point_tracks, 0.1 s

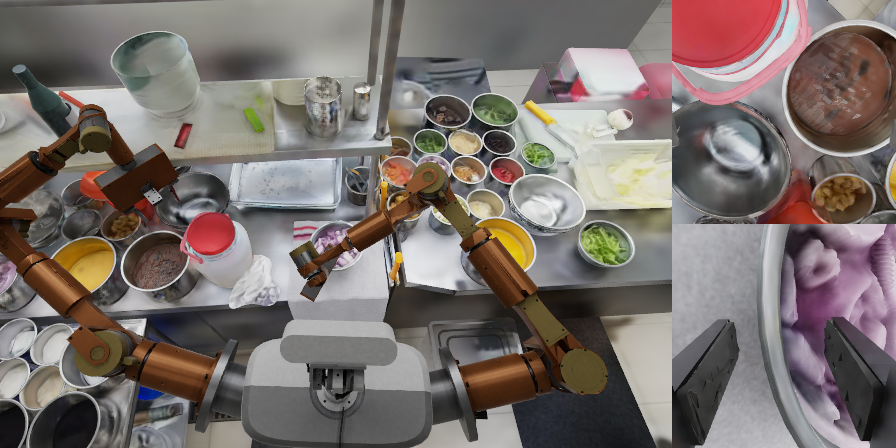R -35 133 1177, 4 1 100, 49 -87 -1, 32. L -448 -43 975, 9 59 80, -72 59 -36, 83. Camera 1154, 0 -51 -86
0: (321.7, 271.7, 1.057)
1: (320.5, 274.6, 1.178)
2: (328.8, 259.8, 1.177)
10: (135.7, 174.4, 0.879)
11: (141.5, 219.2, 0.956)
12: (177.4, 195.7, 0.993)

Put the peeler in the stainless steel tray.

0: (322.9, 266.1, 1.025)
1: (322.4, 271.6, 1.144)
2: (330.9, 256.3, 1.145)
10: (137.0, 175.2, 0.880)
11: (142.6, 219.8, 0.958)
12: (178.7, 196.2, 0.995)
